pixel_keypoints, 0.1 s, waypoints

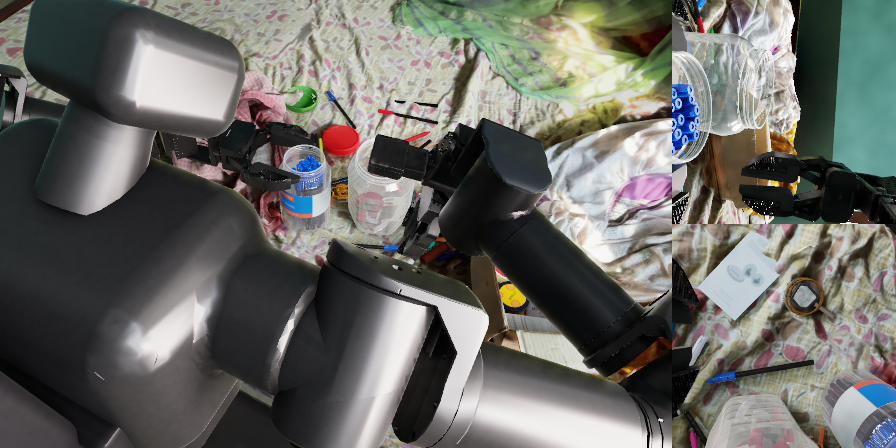R 117 23 870, -27 43 86, 22 -84 49, 17. L -47 -109 959, 96 24 -11, -26 74 -62, 77. Camera 860, 0 -59 -80

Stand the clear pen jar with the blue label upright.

R570473522548544519552511522 L406374487461427484478370488
